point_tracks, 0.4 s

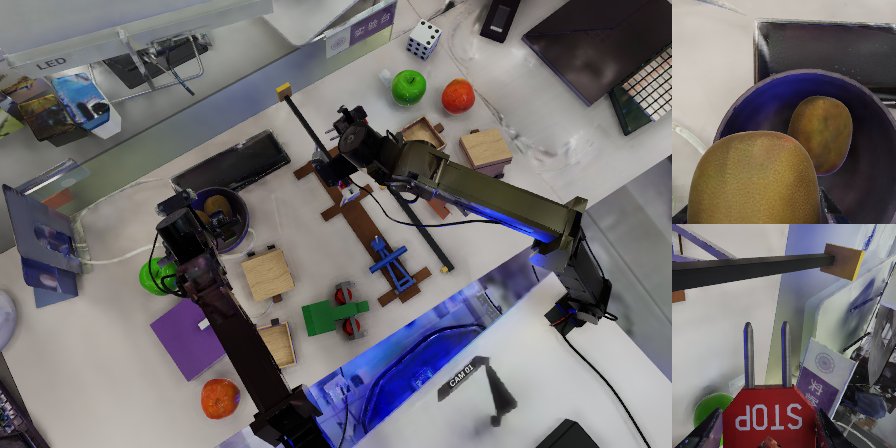R 32 -186 941, -30 -53 79, -48 -63 -61, 45. L -274 12 972, -29 -28 92, 87 -49 12, 56. Camera 1062, 1 -23 -97
0: (375.2, 153.6, 0.846)
1: (360.1, 140.3, 0.961)
2: (344.5, 114.8, 0.922)
10: (200.6, 249.5, 0.862)
11: (215.6, 220.7, 0.976)
12: (181.4, 239.2, 0.967)

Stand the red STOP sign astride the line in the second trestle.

0: (375.4, 166.4, 0.833)
1: (353.0, 135.1, 0.925)
2: (346.1, 130.0, 0.912)
10: (202.4, 248.7, 0.861)
11: (208.7, 224.5, 0.973)
12: (192.8, 232.7, 0.969)
